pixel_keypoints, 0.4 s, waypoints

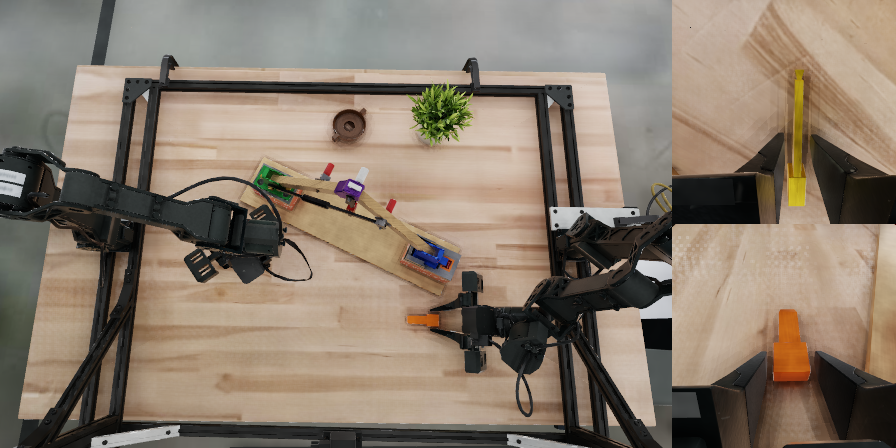R 202 193 880, -85 9 51, 3 -97 22, 34. L -197 52 911, -1 22 98, -81 57 -14, 18. Camera 913, 0 -23 -97

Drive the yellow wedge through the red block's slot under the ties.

R669645492606667492606621494 L393521501402541502411533499
